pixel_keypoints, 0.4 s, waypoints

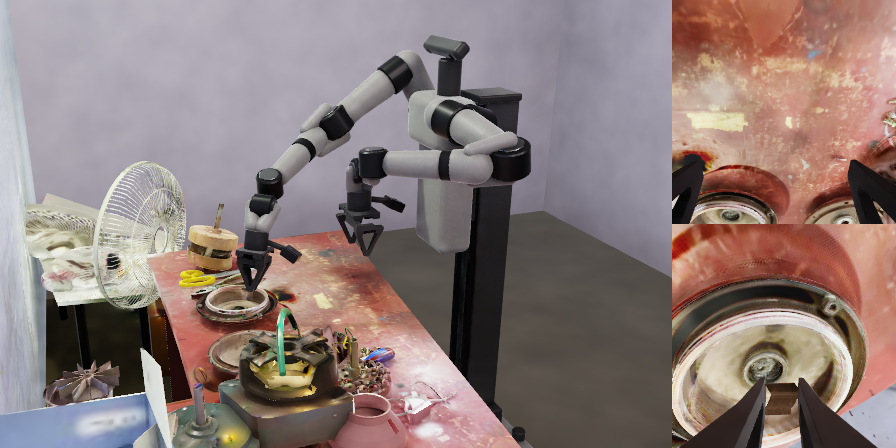R -199 147 1763, -11 98 14, -22 11 -97, 20. L 54 49 1745, 1 95 32, 35 30 -89, 89. Camera 821, 0 -94 -34

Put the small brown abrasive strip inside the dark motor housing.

R420522497418595494413599499
